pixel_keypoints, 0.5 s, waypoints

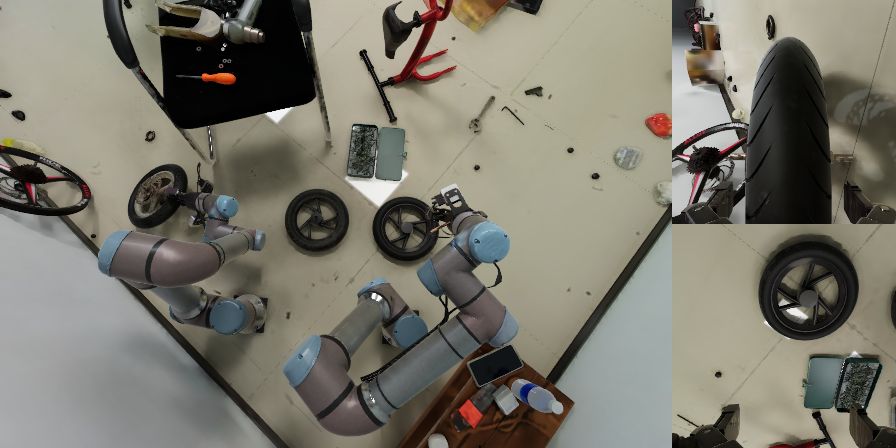R 327 -41 928, 7 -27 96, -100 -7 5, 87. L -655 -104 1287, -88 -14 45, 36 42 84, 88. Camera 1334, -4 -21 -98

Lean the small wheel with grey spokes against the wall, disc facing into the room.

L357465504348470504326451504
